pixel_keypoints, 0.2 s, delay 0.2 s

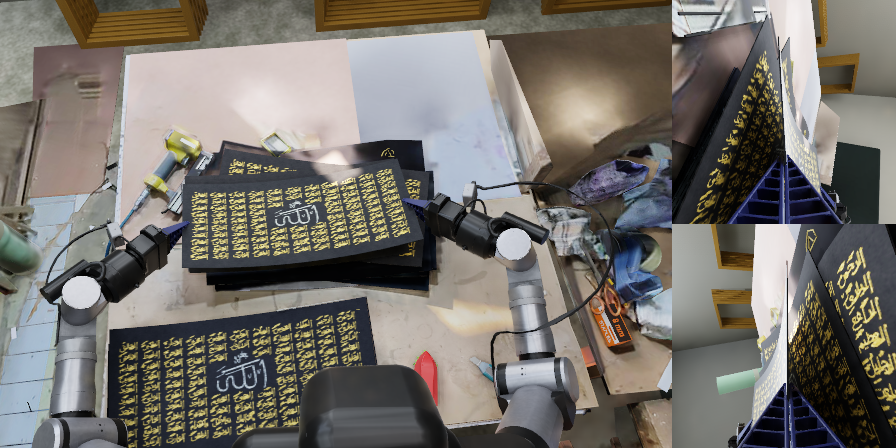R 166 -54 1196, -69 -45 56, 25 59 77, 3. L -345 1 1158, 50 -58 65, 22 -64 -73, 3. Camera 1201, 0 -40 -92

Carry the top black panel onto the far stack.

R610494511569459513571465508 L315542513352492515352499510
